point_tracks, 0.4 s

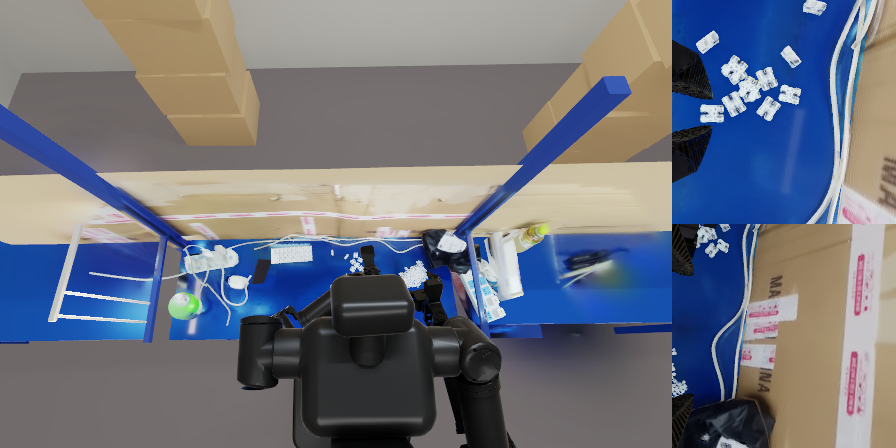R 280 176 1219, -14 -54 83, 98 -16 6, 95. L 119 205 1372, -5 1 100, 99 -15 5, 25. Camera 1390, -1 -34 -94
0: (423.6, 295.1, 1.119)
1: (396.7, 274.3, 1.215)
2: (427.0, 269.0, 1.222)
10: (368.9, 277.8, 1.252)
11: (369.9, 272.5, 1.373)
12: (359.3, 274.2, 1.371)

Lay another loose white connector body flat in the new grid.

10: (368.7, 277.5, 1.262)
11: (369.8, 272.3, 1.383)
12: (359.4, 273.9, 1.381)
